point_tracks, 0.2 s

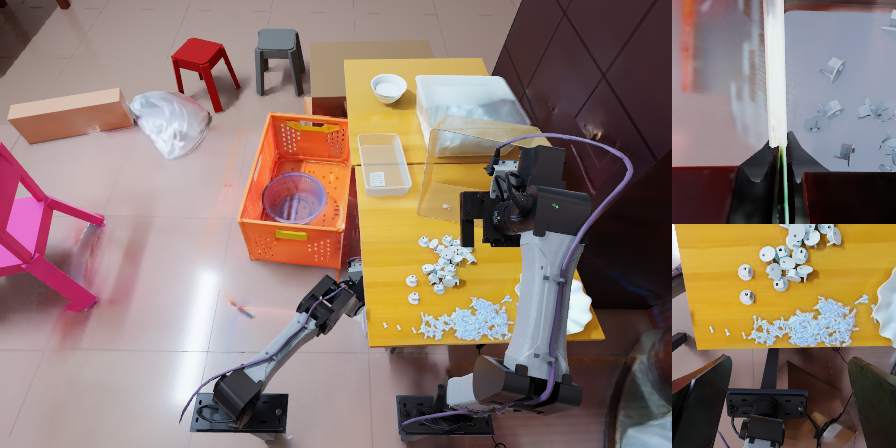R 296 30 750, -1 5 100, 100 0 1, 87. L 91 267 1414, 12 -11 99, 98 -12 -13, 4. Camera 1449, 2 -55 -84
0: (515.0, 238.5, 0.630)
1: (458.7, 239.3, 0.749)
2: (512.6, 239.0, 0.750)
10: (358.5, 306.2, 1.295)
11: (363.6, 295.4, 1.412)
12: (357.3, 296.0, 1.415)

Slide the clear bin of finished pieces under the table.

0: (515.0, 238.6, 0.630)
1: (458.7, 239.3, 0.749)
2: (512.6, 239.0, 0.750)
10: (358.3, 306.2, 1.295)
11: (368.6, 295.1, 1.410)
12: (351.7, 296.6, 1.418)
